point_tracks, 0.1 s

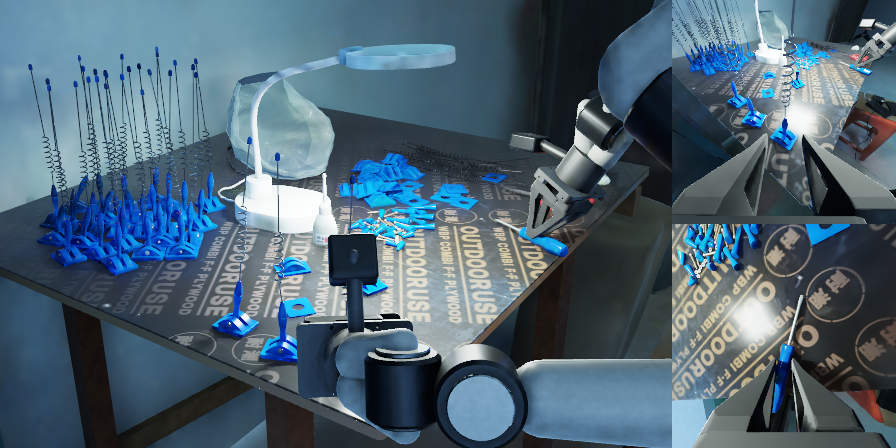R 289 8 1144, -42 75 51, 71 -7 70, 19. L 13 113 785, -5 -5 100, 100 -3 5, 41. Camera 486, -1 -92 -40
0: (586.1, 163.4, 1.084)
1: (530.4, 230.7, 1.131)
2: (544.8, 228.5, 1.158)
10: (358.4, 367.1, 0.666)
11: (380.0, 337.5, 0.787)
12: (318.1, 340.0, 0.784)

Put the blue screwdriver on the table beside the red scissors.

0: (586.9, 163.4, 1.083)
1: (532.2, 230.6, 1.132)
2: (544.5, 228.9, 1.155)
10: (358.3, 367.0, 0.666)
11: (380.5, 337.4, 0.787)
12: (317.3, 340.0, 0.784)
